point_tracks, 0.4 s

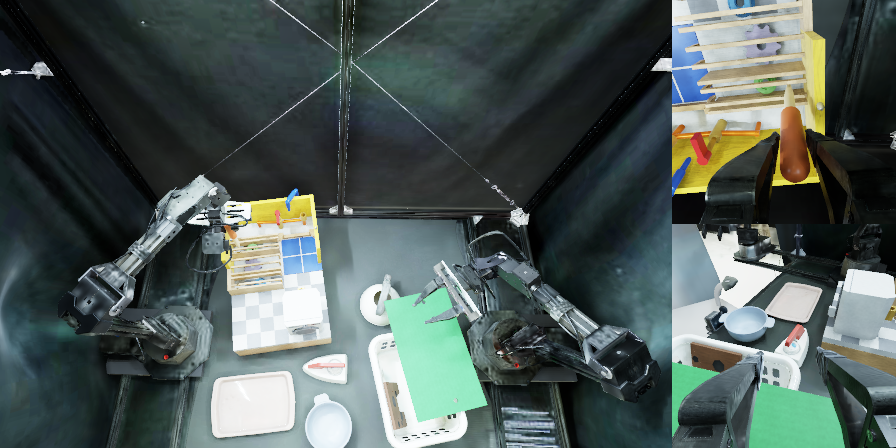R 206 209 986, -85 53 1, -49 -79 37, 40. L -281 14 1098, 0 46 89, -100 6 -3, 20. Camera 1244, 0 -44 -90
0: (465.9, 285.7, 0.985)
1: (429.9, 323.3, 0.975)
2: (415.7, 301.4, 0.997)
10: (218.3, 206.7, 0.991)
11: (222.0, 229.7, 1.097)
12: (237.1, 228.8, 1.098)

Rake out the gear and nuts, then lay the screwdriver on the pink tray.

0: (465.8, 285.6, 0.985)
1: (429.9, 323.3, 0.975)
2: (415.7, 301.4, 0.997)
10: (221.1, 213.2, 1.020)
11: (228.3, 234.7, 1.126)
12: (235.7, 234.2, 1.127)
